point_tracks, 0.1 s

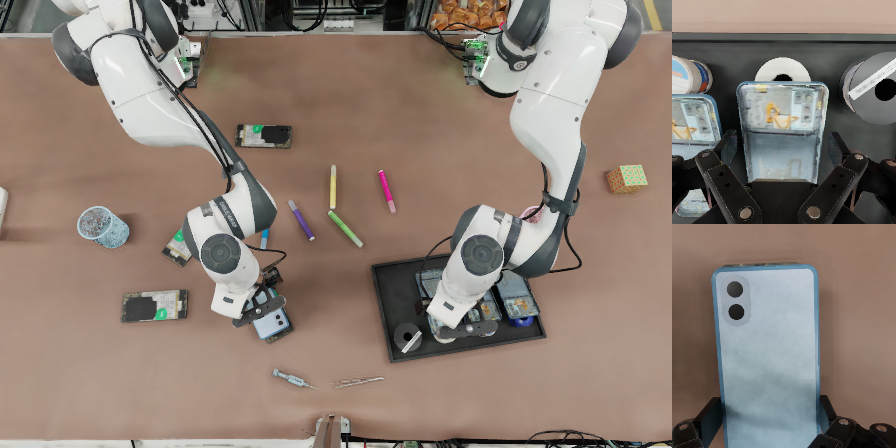R -199 176 1034, 0 36 93, -88 44 -17, 77. L 260 212 998, 3 45 89, -99 15 -4, 84. Camera 1063, -1 -34 -94
0: (247.8, 282.9, 0.922)
1: (274.9, 284.5, 1.042)
2: (239.8, 302.4, 1.026)
10: (453.2, 296.2, 0.891)
11: (421.3, 313.8, 0.996)
12: (462.9, 306.9, 1.001)

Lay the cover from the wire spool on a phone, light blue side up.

0: (252.3, 287.3, 0.927)
1: (274.1, 290.8, 1.045)
2: (248.7, 303.9, 1.033)
10: (453.1, 295.9, 0.893)
11: (421.1, 313.5, 0.998)
12: (462.8, 306.6, 1.003)
